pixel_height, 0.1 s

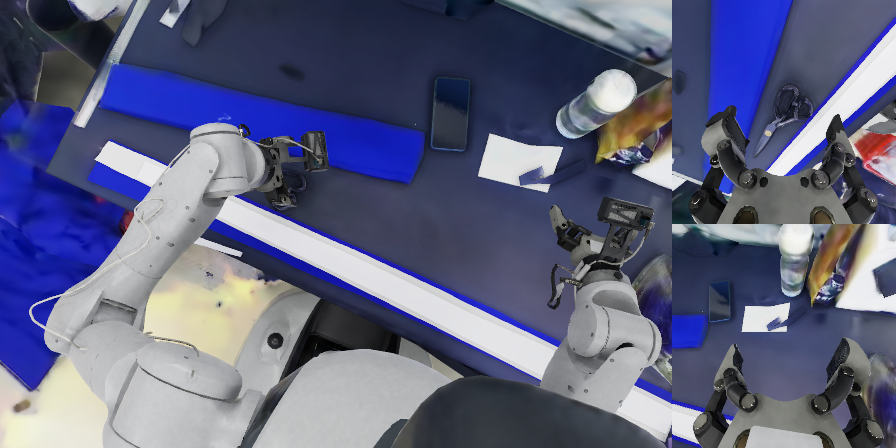R 448 846 79, 19 58 79, 97 1 -23, 121. L -97 931 167, 33 94 10, 16 5 -99, 110. Camera 1033, 0 100 7, 100 0 0

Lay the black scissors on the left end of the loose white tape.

L279186073494515510499
